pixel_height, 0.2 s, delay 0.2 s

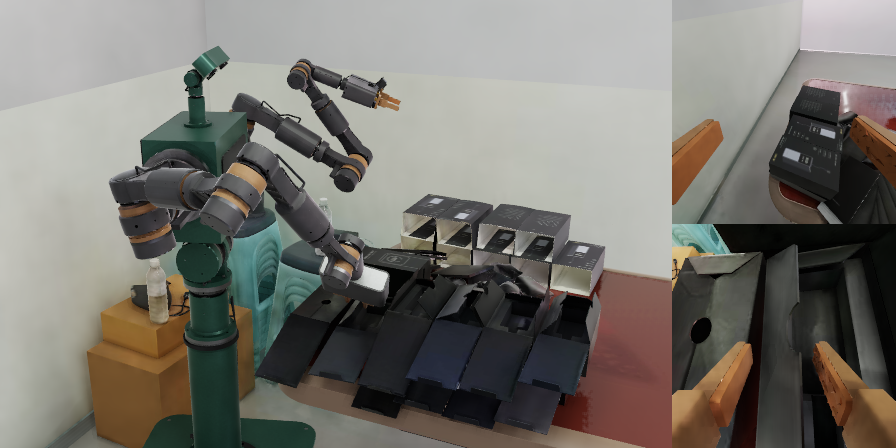R 46 750 1558, 6 75 66, 94 18 -30, 34. L 167 433 2172, 93 35 -11, -12 1 -99, 72. Camera 855, 0 34 94, 100 0 0

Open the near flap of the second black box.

R356304105500501500499 L395104424500500500499
